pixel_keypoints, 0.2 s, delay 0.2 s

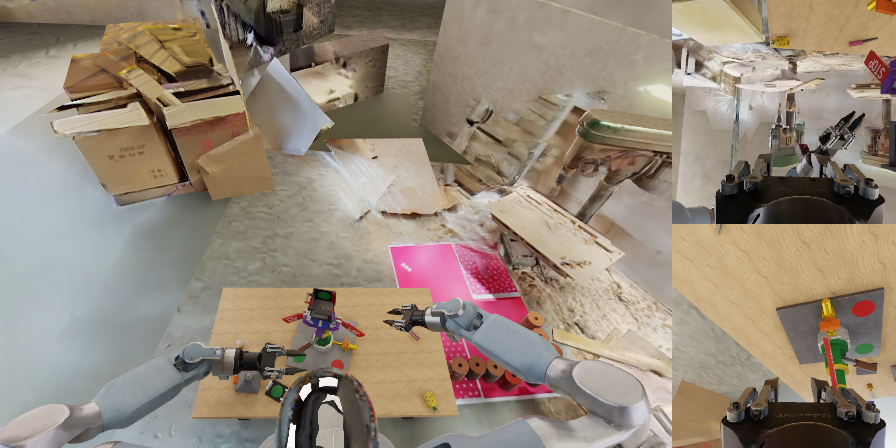R 178 321 1157, -60 20 78, -50 67 -56, 36. L -98 403 977, 98 9 16, -5 -71 70, 42. Camera 1676, 2 -68 -74

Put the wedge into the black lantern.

R590656513566642510560657516 L425705500467689503466724497
